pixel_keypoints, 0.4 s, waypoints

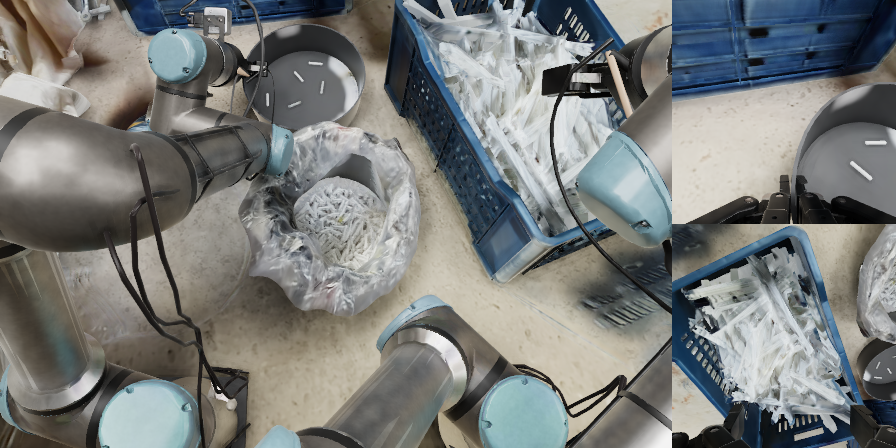R 297 -159 650, -1 -15 99, -100 -1 -1, 88. L -171 -299 1080, 19 -19 96, 98 12 -17, 6. Camera 978, -1 -32 -95

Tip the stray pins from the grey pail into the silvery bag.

L395252468415267477404269473
